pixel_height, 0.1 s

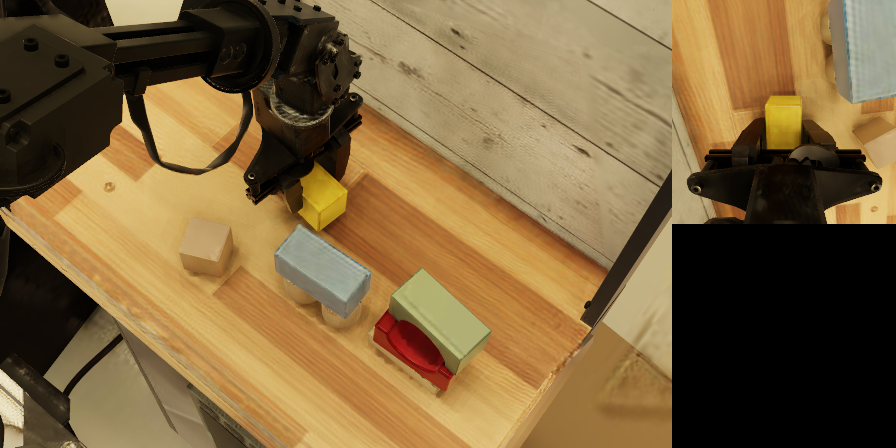R -20 586 344, 0 100 -1, -74 -1 -67, 29. Camera 615, 0 89 46, 100 0 0

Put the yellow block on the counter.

R308180027500500500513
